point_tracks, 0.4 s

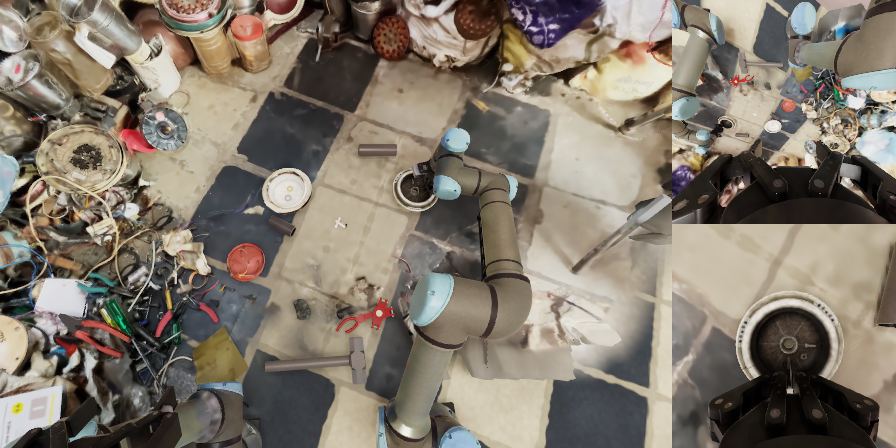R 341 -141 1210, -1 31 95, -16 -94 30, 7. L -240 208 381, -6 -18 98, -99 9 -4, 87. Camera 1151, 0 -31 -95
0: (436.5, 171.8, 1.096)
1: (427.6, 189.8, 1.206)
2: (425.9, 183.4, 1.214)
10: (50.8, 503.4, 0.263)
11: (86.9, 404.4, 0.379)
12: (179.1, 394.0, 0.383)

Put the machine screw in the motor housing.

0: (435.6, 172.9, 1.105)
1: (426.7, 190.1, 1.216)
2: (425.3, 184.9, 1.222)
